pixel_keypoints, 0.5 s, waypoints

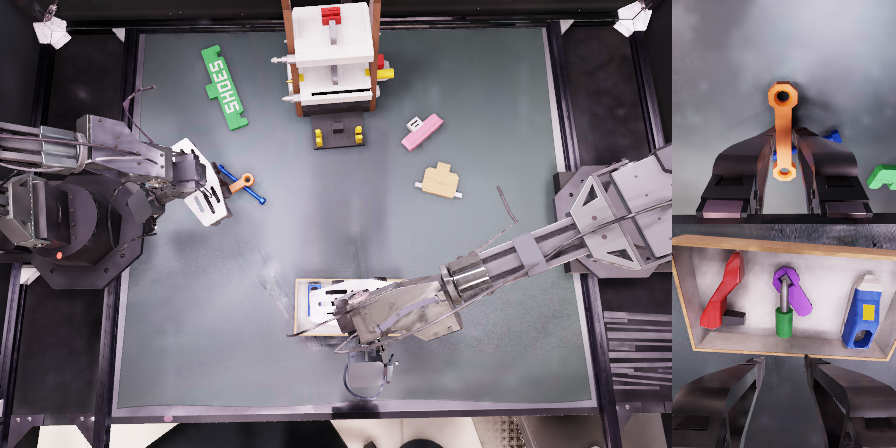R 35 110 721, -1 4 100, -100 6 -1, 29. L -205 -60 812, 16 9 98, -48 -86 15, 13. Camera 802, 0 -21 -98

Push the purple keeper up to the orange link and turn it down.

R526613500537598500504601500 L354410442383431450389444451
